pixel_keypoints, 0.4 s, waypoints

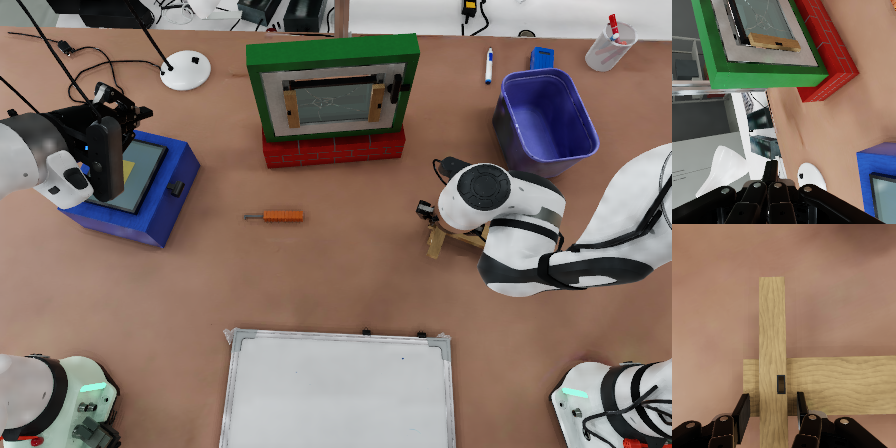R 239 0 931, 10 14 98, 92 36 -14, 44. L -325 -189 706, 38 -46 80, -27 78 57, 0. Camera 927, 1 -38 -93

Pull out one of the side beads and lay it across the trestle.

R619479462594484467624502466 L248364500309340498309328502
